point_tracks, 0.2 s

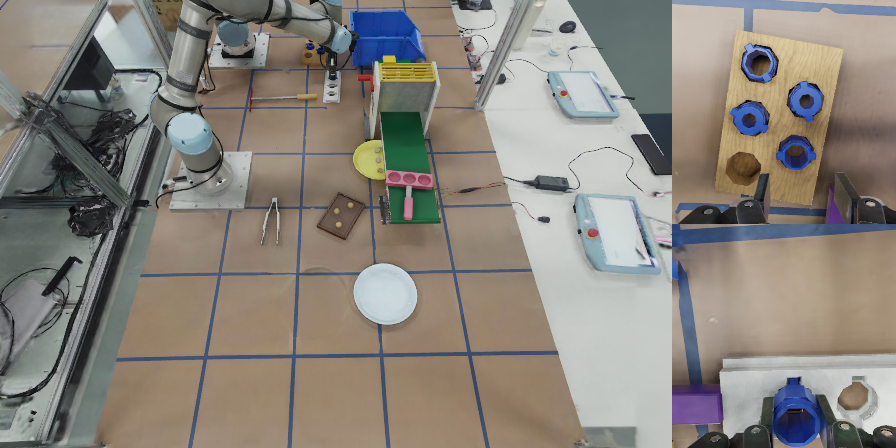R -12 -632 1473, 1 50 87, -5 87 -50, 32. L -66 -810 1487, 0 50 87, 100 -5 2, 49. Camera 998, -1 -50 -87
0: (332.6, 47.1, 1.369)
1: (333.4, 69.8, 1.486)
2: (332.8, 77.9, 1.460)
10: (319.1, 3.7, 1.383)
11: (328.5, 33.0, 1.488)
12: (312.2, 33.5, 1.486)

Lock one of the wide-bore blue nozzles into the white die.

0: (332.6, 47.9, 1.371)
1: (333.2, 72.9, 1.480)
2: (333.0, 76.0, 1.470)
10: (319.0, 3.7, 1.383)
11: (328.5, 32.9, 1.488)
12: (312.1, 33.5, 1.486)
